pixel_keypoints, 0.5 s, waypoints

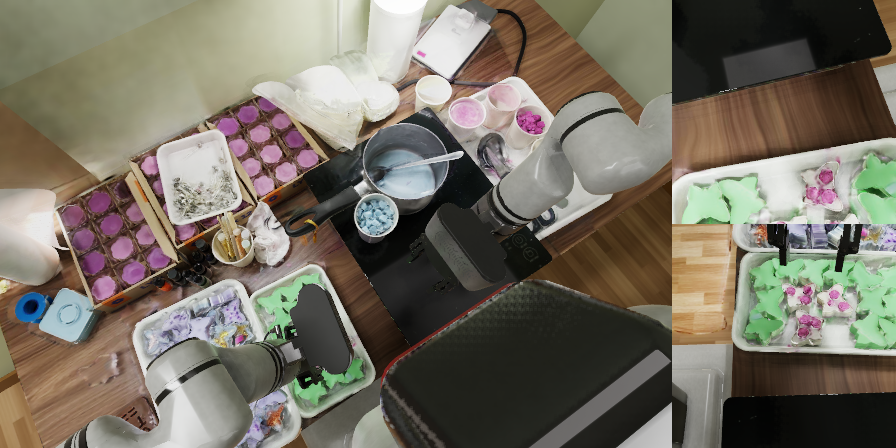R 141 75 653, -31 47 82, -51 -82 28, 51. L -37 198 646, 23 19 96, 31 91 -25, 51. Camera 773, 0 -32 -95

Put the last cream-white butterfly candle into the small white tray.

R632520500602600500575541501 L375762422437762431420686431
